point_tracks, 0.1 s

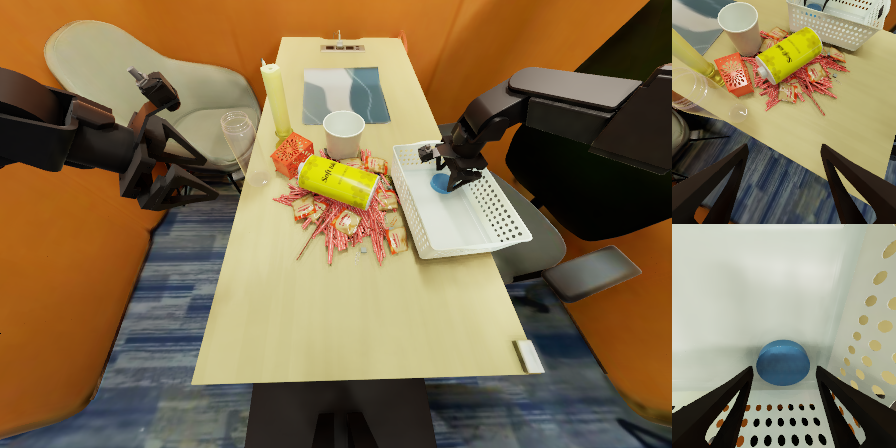R 285 -121 553, -1 50 87, -13 -86 49, 70. L -211 -76 340, 53 15 84, 49 75 -44, 81. Base. Camera 443, 1 -51 -86
0: (472.2, 138.4, 0.449)
1: (453.0, 191.1, 0.531)
2: (439.5, 164.8, 0.575)
10: (91.4, 140.4, 0.239)
11: (210.9, 198.4, 0.317)
12: (197.1, 156.7, 0.362)
base: (0.000, 0.000, 0.000)

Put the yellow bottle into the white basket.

0: (471.0, 141.5, 0.452)
1: (452.1, 193.6, 0.534)
2: (438.7, 167.6, 0.578)
10: (91.5, 140.4, 0.239)
11: (211.0, 198.4, 0.317)
12: (197.2, 156.6, 0.362)
